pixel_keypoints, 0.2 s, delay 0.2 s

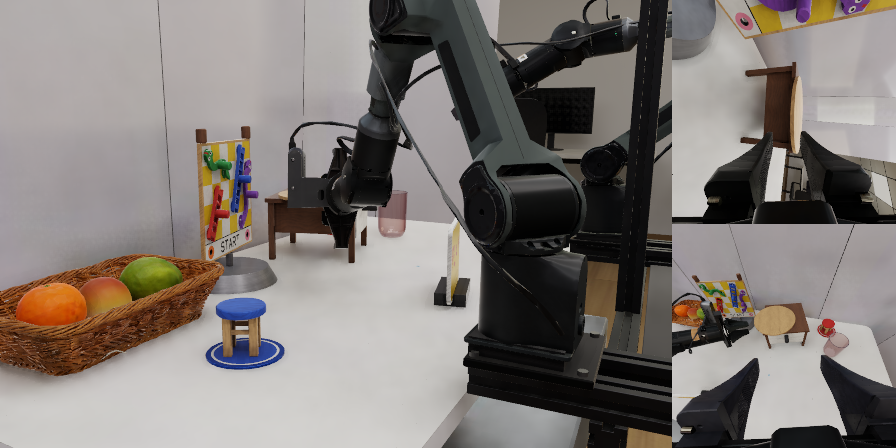R 231 -209 1151, -82 49 28, 23 -17 96, 79. L -11 -36 1077, -23 9 97, -1 -100 8, 35. Camera 282, 0 -98 -18

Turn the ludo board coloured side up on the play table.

R681280500622333498624333502 L514461510499450509500491512
